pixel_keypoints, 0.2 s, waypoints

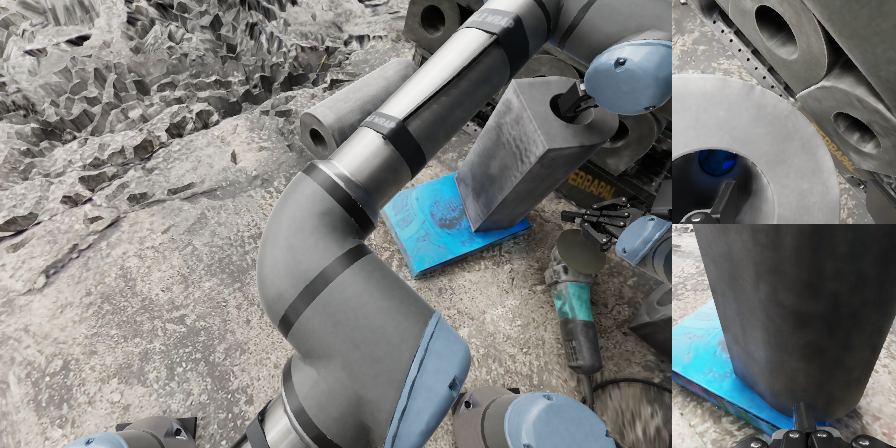R 468 -15 717, -67 -20 72, 62 -69 38, 1. L 443 -189 605, 22 20 96, 97 -16 -19, 87. Camera 755, 4 -45 -89

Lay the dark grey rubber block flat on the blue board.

R807508500728496498733482502 L800269504792318507722345503
